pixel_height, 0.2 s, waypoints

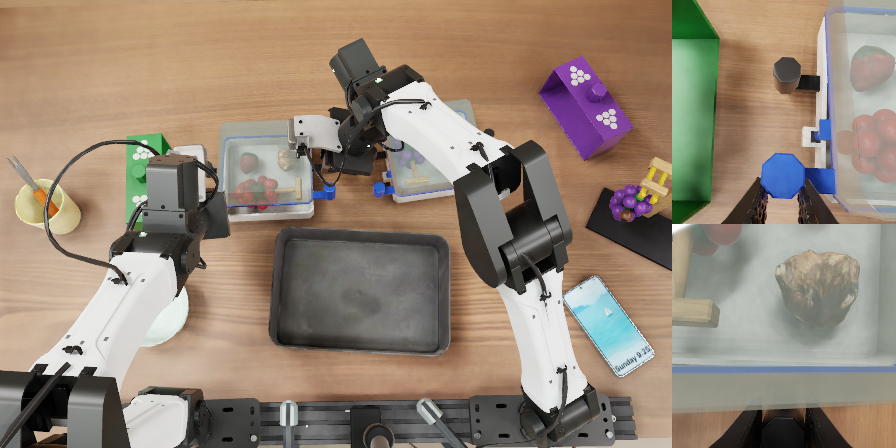R -21 864 378, -46 89 -5, -7 2 100, 18. L -213 816 292, -6 82 56, 100 1 9, 18. Camera 902, -1 95 30, 100 1 0

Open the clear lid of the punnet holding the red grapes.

R326163039500497502497 L201202086500500500495
